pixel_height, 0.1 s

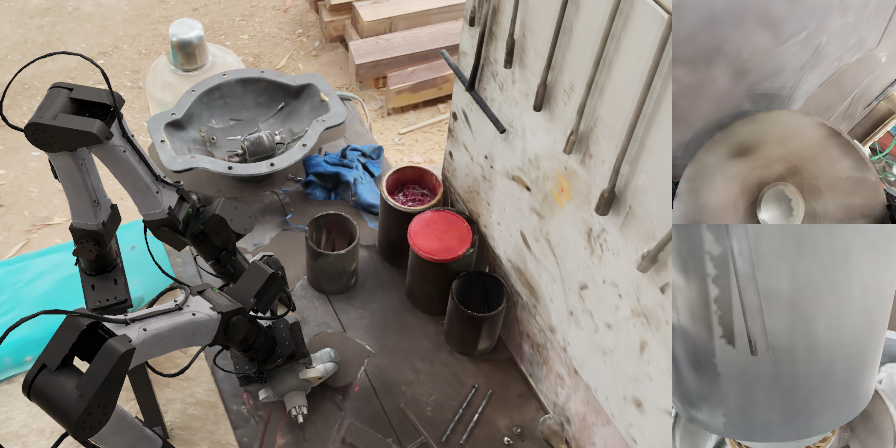R -78 1233 706, 42 90 11, 87 -44 21, 75. L -104 1249 814, 63 57 -52, 74 -65 18, 74. Camera 1290, 0 77 63, 100 0 0

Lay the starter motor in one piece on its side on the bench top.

R278383031490499508459 L267326025496508505459
